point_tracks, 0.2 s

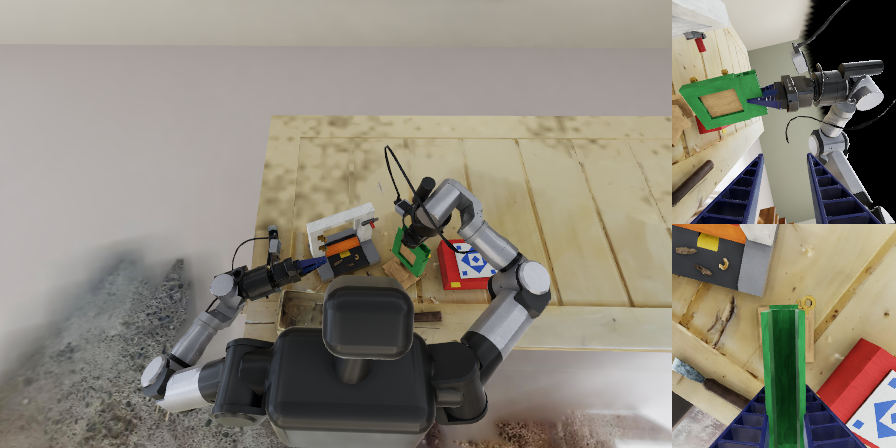R 242 62 1189, -11 36 93, 80 -52 30, 24. L -37 103 1097, 92 -38 8, -5 -31 -95, 38. Camera 1269, -2 -51 -86
0: (426.4, 230.5, 1.078)
1: (408.5, 247.7, 1.182)
2: (418.9, 240.1, 1.195)
10: (284.1, 276.1, 1.088)
11: (322.1, 257.5, 1.070)
12: (323.8, 262.1, 1.125)

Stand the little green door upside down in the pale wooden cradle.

0: (426.0, 232.9, 1.086)
1: (411.1, 247.2, 1.195)
2: (415.8, 243.7, 1.200)
10: (284.1, 276.1, 1.088)
11: (322.1, 257.5, 1.069)
12: (323.8, 262.1, 1.126)
